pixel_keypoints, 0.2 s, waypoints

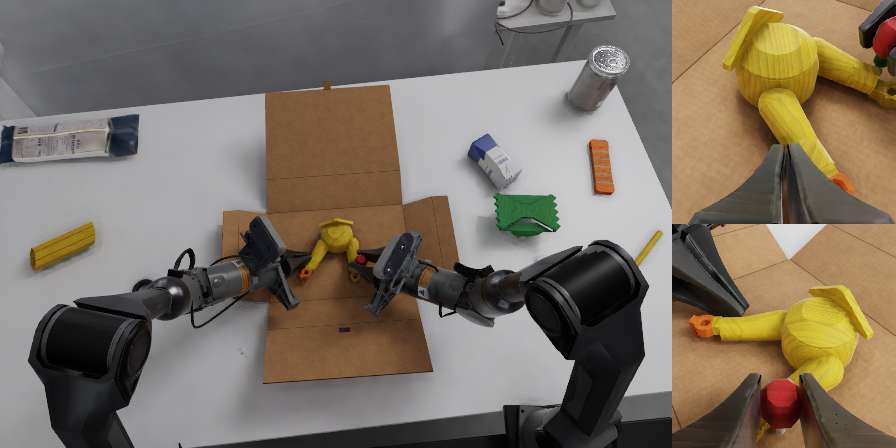R 43 65 889, -75 -21 62, 51 -78 37, 20. L -61 64 912, 72 -16 68, 53 76 -38, 0. Camera 875, -3 -43 -90

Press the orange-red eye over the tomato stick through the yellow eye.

R577585496517563501523549492 L417587497475571499470558499
